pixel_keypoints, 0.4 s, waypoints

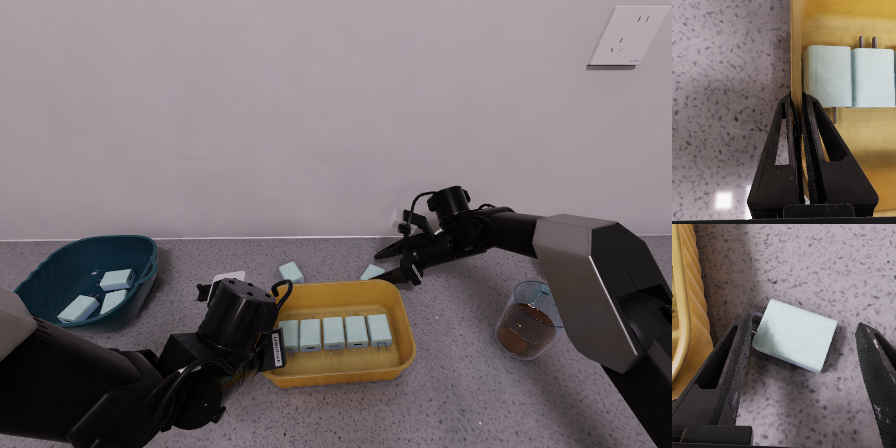R 87 86 599, -83 34 45, 19 -58 79, 62. L -115 175 454, 7 13 99, 98 -17 -4, 7. Camera 489, 0 -77 -64

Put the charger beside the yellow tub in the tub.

R598551518540601512544554519 L392711500432669500419674500
